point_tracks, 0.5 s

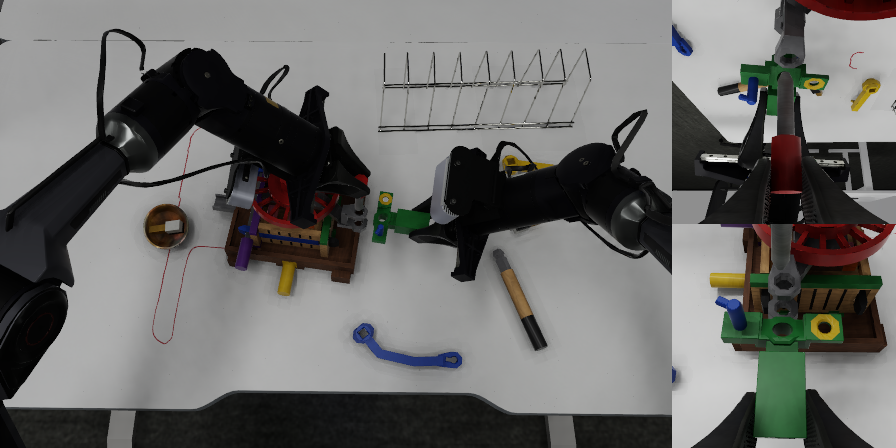R 108 0 802, -68 18 71, 18 -90 40, 24. L 22 -49 728, 72 35 60, 9 -90 42, 16. Camera 853, -1 -42 -91
0: (505.9, 204.5, 0.717)
1: (420.2, 239.8, 0.793)
2: (424.6, 208.3, 0.811)
10: (273.5, 135.2, 0.655)
11: (356.9, 167.5, 0.735)
12: (354.5, 195.0, 0.720)

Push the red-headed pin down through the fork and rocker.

0: (505.9, 204.4, 0.717)
1: (421.4, 231.1, 0.798)
2: (423.4, 216.7, 0.806)
10: (273.1, 158.7, 0.647)
11: (353.5, 175.1, 0.734)
12: (357.3, 190.3, 0.726)
